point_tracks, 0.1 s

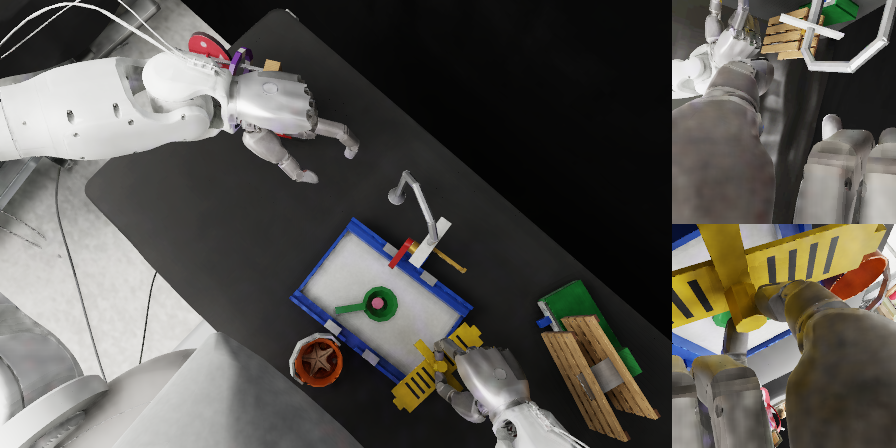R 173 242 847, -40 16 90, -14 96 -23, 15, tips -39 -88 192, -37 -110 193, -19 -80 96, 0 -82 92, 20 -87 81. L -12 -88 721, 53 57 63, 81 -55 -20, 50, tips -48 71 199, -46 131 200, -17 78 100, 1 80 93, 21 83 84. Camera 998, 0 -21 -98
0: (486.1, 375.2, 0.739)
1: (439.4, 356.5, 0.851)
2: (437.5, 377.5, 0.843)
3: (-0.039, -0.088, 0.192)
4: (-0.037, -0.110, 0.193)
5: (-0.019, -0.080, 0.096)
6: (0.000, -0.082, 0.092)
7: (0.020, -0.087, 0.081)
10: (277.6, 103.0, 0.646)
11: (348.0, 148.8, 0.714)
12: (308.4, 176.6, 0.728)
13: (-0.048, 0.071, 0.199)
14: (-0.046, 0.131, 0.200)
15: (-0.017, 0.078, 0.100)
16: (0.001, 0.080, 0.093)
17: (0.021, 0.083, 0.084)

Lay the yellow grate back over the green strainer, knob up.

0: (479.7, 366.8, 0.741)
1: (433.4, 353.9, 0.852)
2: (432.6, 366.1, 0.847)
10: (277.6, 103.0, 0.645)
11: (348.6, 148.4, 0.714)
12: (307.9, 177.0, 0.728)
13: (-0.048, 0.072, 0.199)
14: (-0.046, 0.130, 0.199)
